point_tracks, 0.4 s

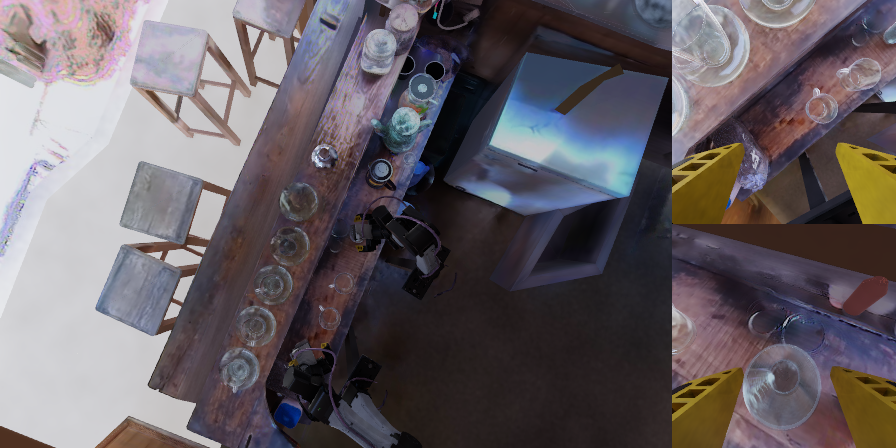R 84 37 1533, -71 9 70, -7 -100 6, 88. L -86 430 1327, -18 -31 93, 88 -47 1, 94. Camera 1590, 0 -6 -100
0: (382.8, 231.2, 1.449)
1: (359.0, 247.8, 1.530)
2: (356.9, 219.6, 1.536)
10: (314.7, 378.8, 1.215)
11: (325.0, 346.2, 1.328)
12: (294.6, 362.6, 1.326)

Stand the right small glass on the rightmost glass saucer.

0: (382.7, 232.2, 1.453)
1: (358.9, 245.9, 1.536)
2: (357.5, 222.9, 1.541)
10: (314.8, 378.8, 1.215)
11: (325.1, 346.1, 1.328)
12: (294.6, 362.6, 1.326)
